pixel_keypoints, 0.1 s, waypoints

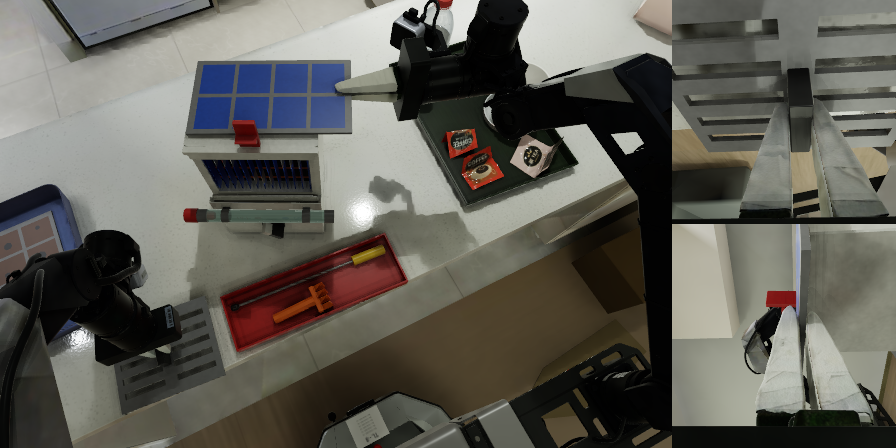R 15 -177 555, -99 16 -6, 1 40 92, 4. L -271 192 644, 7 54 84, 93 -33 13, 12. Camera 717, 0 -38 -93

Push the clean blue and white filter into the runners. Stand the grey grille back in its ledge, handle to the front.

R661272469572280471570296465 L298632414344639449331645454
